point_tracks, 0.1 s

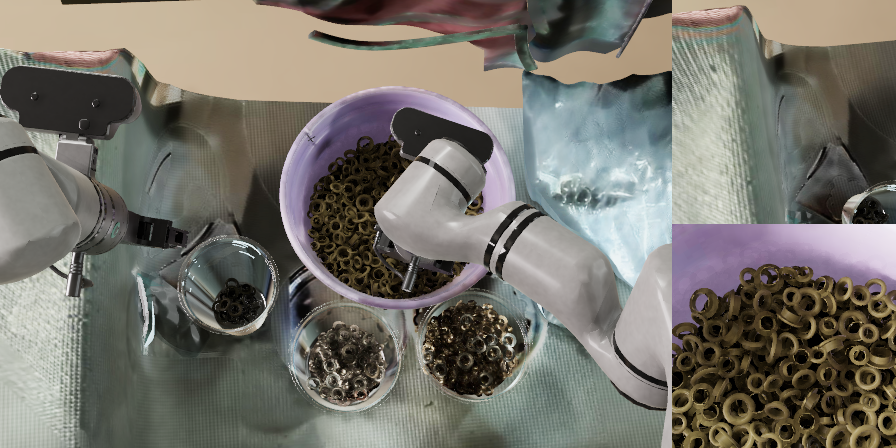R 88 41 1041, 3 21 98, 95 31 -9, 14. L -187 9 847, 3 10 100, 99 12 -4, 64. Camera 1063, 0 -30 -95
0: (419.8, 239.3, 0.924)
1: (399.0, 255.4, 1.043)
2: (427.1, 264.6, 1.039)
10: (98.0, 221.1, 0.728)
11: (179.3, 239.4, 0.845)
12: (90.5, 228.3, 0.849)

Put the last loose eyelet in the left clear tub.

0: (420.0, 240.4, 0.924)
1: (405.2, 258.0, 1.043)
2: (423.0, 263.9, 1.041)
10: (98.5, 221.2, 0.728)
11: (179.7, 239.5, 0.845)
12: (90.7, 228.3, 0.848)
